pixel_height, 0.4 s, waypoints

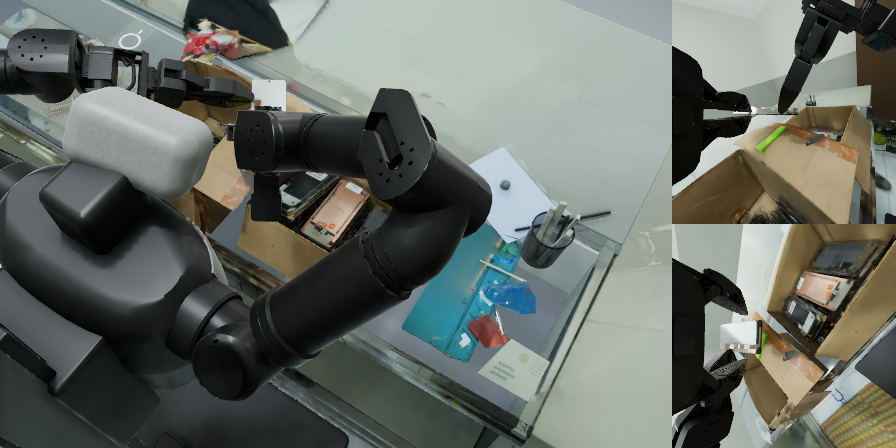R -124 934 734, -10 75 65, -99 -10 -4, 83. L -164 915 798, 92 38 11, -39 89 23, 5. Camera 1216, 0 87 50, 100 0 0

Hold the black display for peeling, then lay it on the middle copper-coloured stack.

R268132276500500500501 L247097301500500500495
